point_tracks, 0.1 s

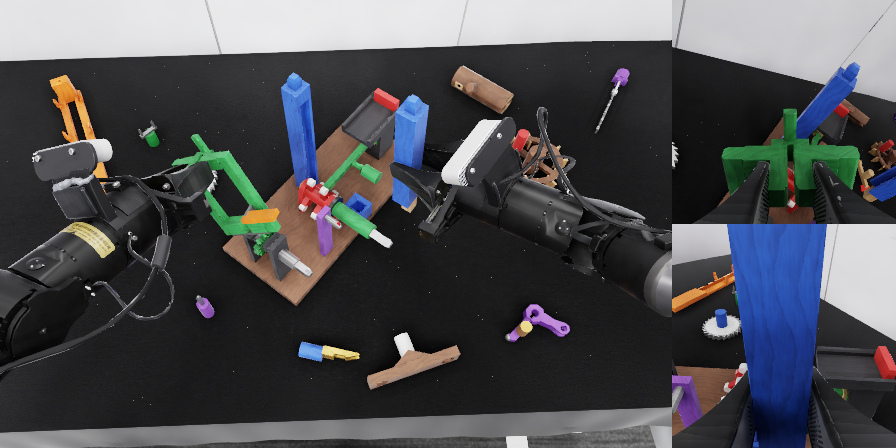R 82 -69 629, -76 -39 52, 59 -74 31, 24. L -148 -49 571, 41 -53 74, 86 -5 -51, 23. Camera 704, -2 -47 -88
0: (507.5, 201.3, 0.566)
1: (398.0, 176.0, 0.622)
2: (419.6, 148.3, 0.636)
10: (105.3, 240.8, 0.482)
11: (205.6, 174.0, 0.560)
12: (175.2, 178.1, 0.582)

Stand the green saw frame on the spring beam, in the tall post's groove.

0: (508.6, 205.7, 0.569)
1: (405.4, 172.4, 0.628)
2: (415.3, 160.4, 0.635)
10: (130.5, 226.3, 0.483)
11: (222.5, 156.0, 0.557)
12: (207.2, 154.3, 0.567)
